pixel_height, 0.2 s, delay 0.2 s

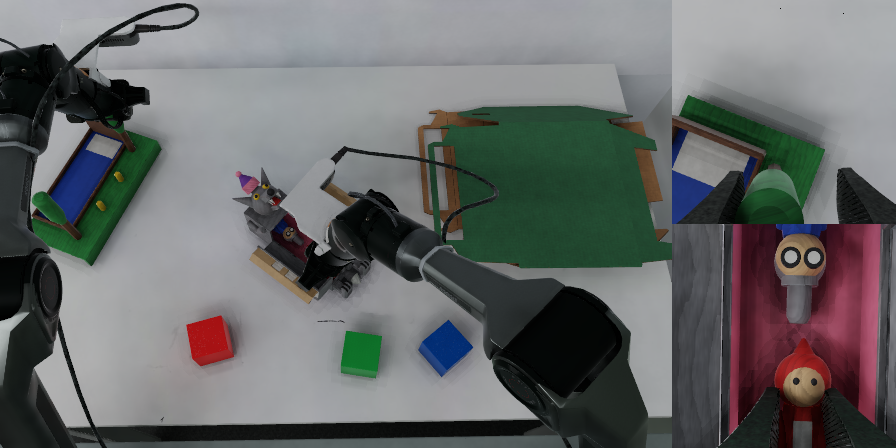R -29 822 329, -27 94 21, 61 0 80, 21. L -331 713 513, 0 91 42, 100 -2 3, 41. Camera 850, -1 91 42, 100 1 0

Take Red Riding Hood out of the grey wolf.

R323251040500500500479 L109108152499499500501
